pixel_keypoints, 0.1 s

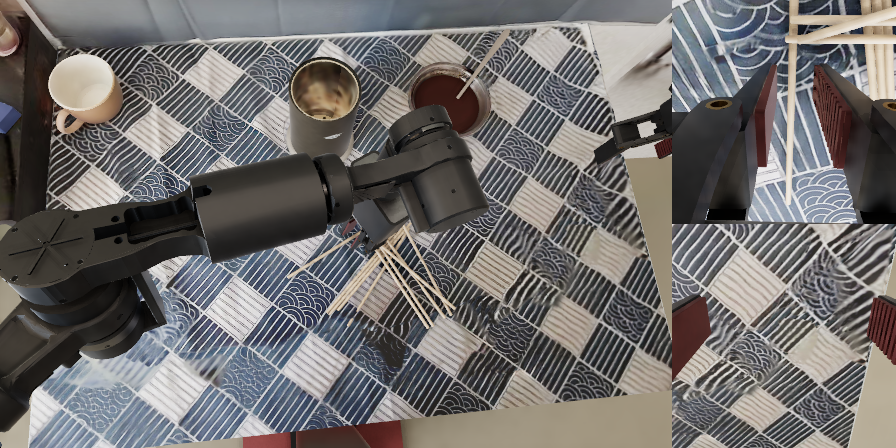R 429 -102 680, -7 24 97, 99 -10 10, 86. L 28 20 770, -14 30 94, 55 82 -18, 22. Camera 770, 8 -26 -96

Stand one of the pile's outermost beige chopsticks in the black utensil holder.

R853341500756402500822393500 L532485506525537505509502506
